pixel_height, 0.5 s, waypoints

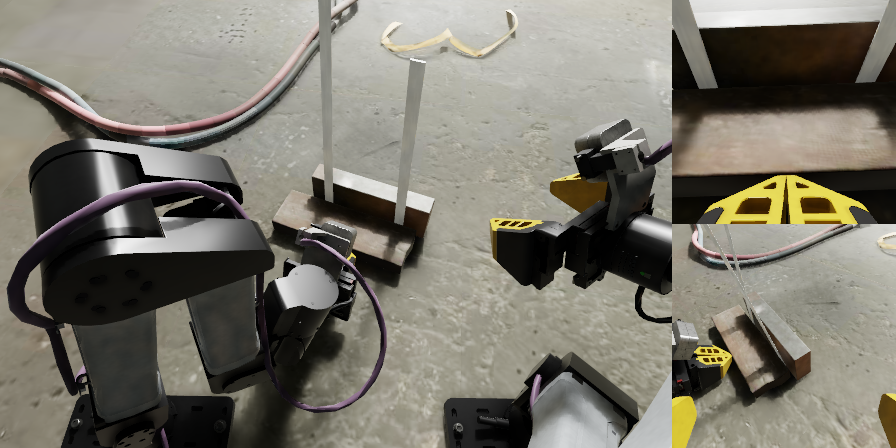R 195 350 257, -54 42 73, 82 8 56, 93. L -5 539 314, 39 34 86, 91 0 -41, 0. Camera 562, -2 82 57, 100 2 0

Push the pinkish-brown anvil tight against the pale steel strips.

R532208213500500499500 L335245032499497498500
